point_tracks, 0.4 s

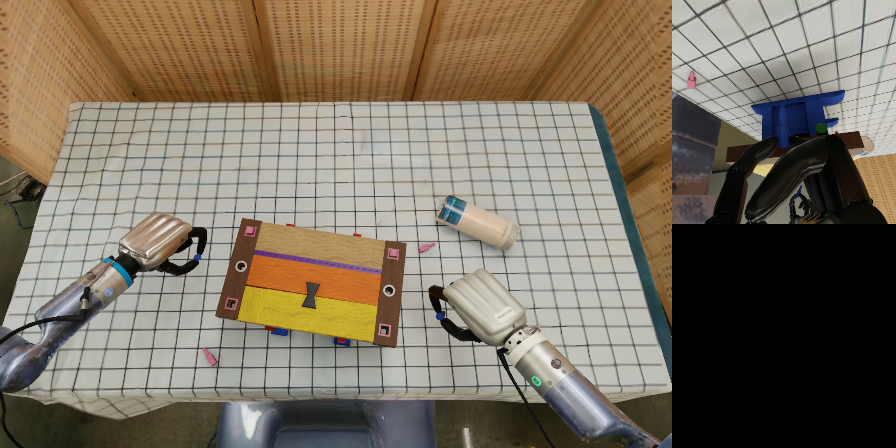R 173 152 653, -59 47 66, -43 -87 24, 11, tips -19 102 102, -40 114 132, -40 85 90, -52 87 72, -66 87 59. L -256 63 736, 61 46 64, 36 -88 30, 10, tips 13 98 104, 38 111 133, 33 85 81, 45 87 64, 61 89 53. Camera 850, -1 -38 -93
0: (503.0, 290.2, 0.573)
1: (444.7, 324.5, 0.649)
2: (435.7, 307.4, 0.656)
3: (-0.019, 0.102, 0.102)
4: (-0.040, 0.114, 0.132)
5: (-0.040, 0.085, 0.090)
6: (-0.052, 0.087, 0.072)
7: (-0.066, 0.087, 0.059)
10: (139.6, 228.7, 0.659)
11: (203.0, 250.6, 0.741)
12: (195.5, 265.4, 0.732)
13: (0.013, 0.098, 0.104)
14: (0.038, 0.111, 0.133)
15: (0.033, 0.085, 0.081)
16: (0.045, 0.087, 0.064)
17: (0.061, 0.089, 0.053)

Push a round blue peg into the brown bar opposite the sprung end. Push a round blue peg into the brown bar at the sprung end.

0: (483.3, 270.1, 0.596)
1: (417.7, 304.6, 0.648)
2: (412.7, 293.2, 0.654)
3: (-0.019, 0.102, 0.103)
10: (147.2, 229.0, 0.644)
11: (218.1, 250.5, 0.700)
12: (213.9, 261.1, 0.694)
